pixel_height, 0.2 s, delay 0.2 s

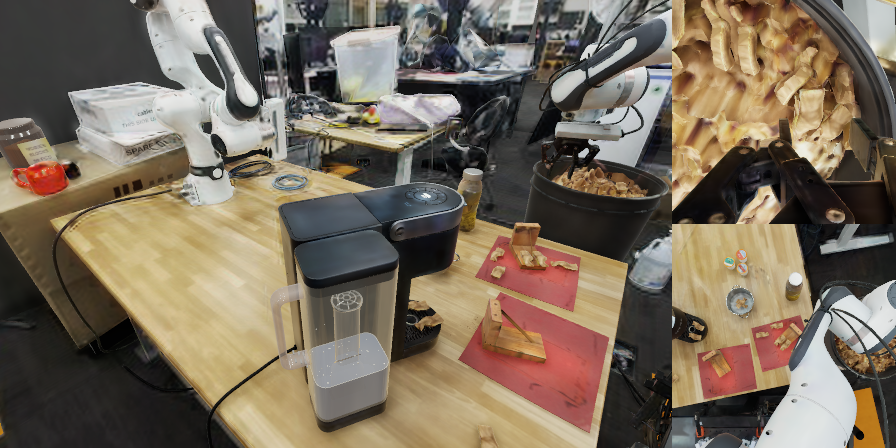R 653 378 929, 5 99 11, -91 0 41, 48. Camera 542, -1 50 87, 100 2 0

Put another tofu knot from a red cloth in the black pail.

R560173166500500500499
